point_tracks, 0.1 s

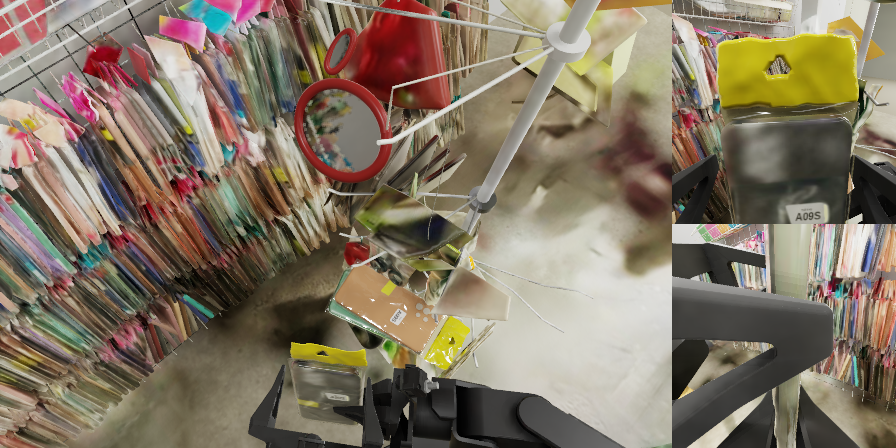R 9 232 644, -98 -4 17, 15 -76 64, 10. L -13 187 594, 14 -86 49, 99 13 -6, 99. Camera 1380, 0 -44 -90
0: (438.6, 415.2, 0.624)
1: (341.8, 416.5, 0.635)
2: (344.9, 393.7, 0.654)
10: (307.6, 496.2, 0.536)
11: (374.9, 389.7, 0.591)
12: (275.6, 374.6, 0.598)

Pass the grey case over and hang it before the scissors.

0: (436.8, 416.3, 0.622)
1: (340.2, 413.4, 0.636)
2: (342.4, 398.0, 0.649)
10: (305.3, 508.7, 0.530)
11: (373.7, 399.8, 0.584)
12: (272.8, 384.4, 0.591)
